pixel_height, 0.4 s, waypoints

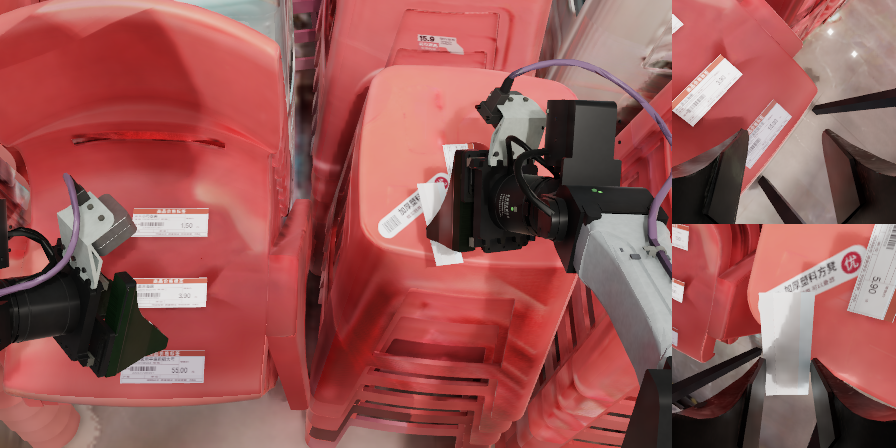R 167 792 422, -49 71 50, 87 38 31, 36. L -152 800 310, 73 56 39, 63 -33 -71, 60. Camera 928, 5 88 47, 100 -6 0

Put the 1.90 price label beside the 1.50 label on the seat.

R394220169504507548493 L136296143487478465501
